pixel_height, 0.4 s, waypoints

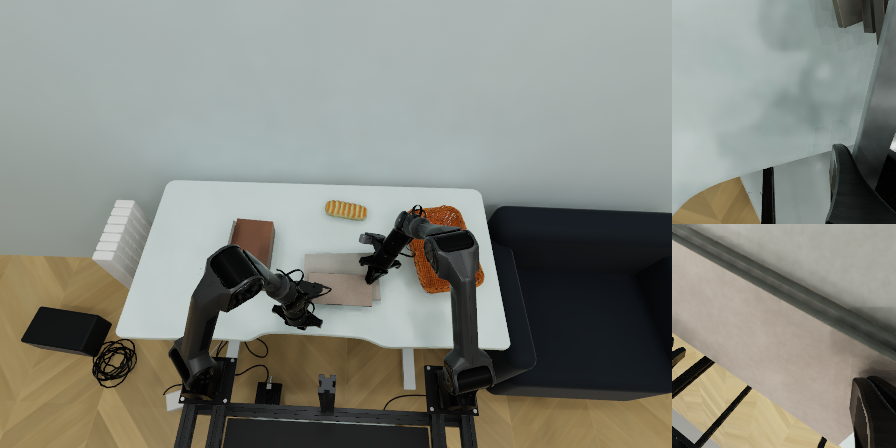R 116 1070 459, -42 82 -39, 84 51 18, 0. L -89 1095 329, 5 100 0, 95 -5 -32, 14. Camera 1138, 1 85 52, 100 -1 0

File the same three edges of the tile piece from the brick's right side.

R369279064502501499500 L307325034500502500493
